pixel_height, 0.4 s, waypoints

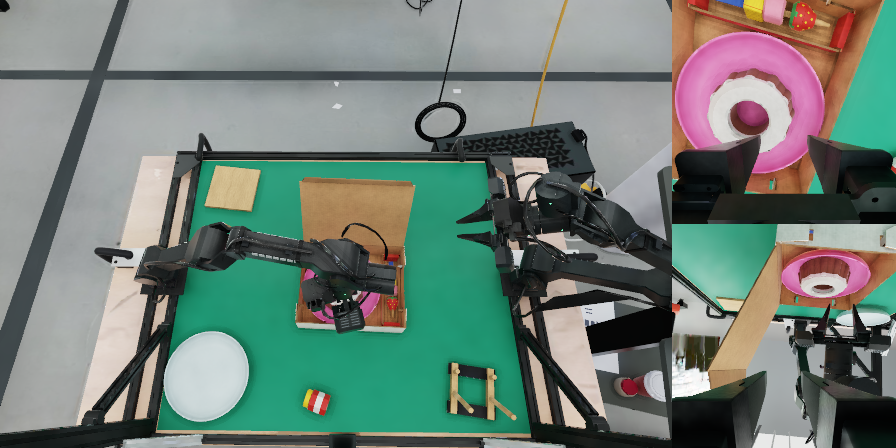R 259 757 322, -88 47 7, -4 8 -100, 27. L 8 908 215, 0 100 -3, 21 -3 -98, 47. Camera 1012, -1 91 40, 100 1 0

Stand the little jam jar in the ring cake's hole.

R457218260503499513501 L341300105495492500501
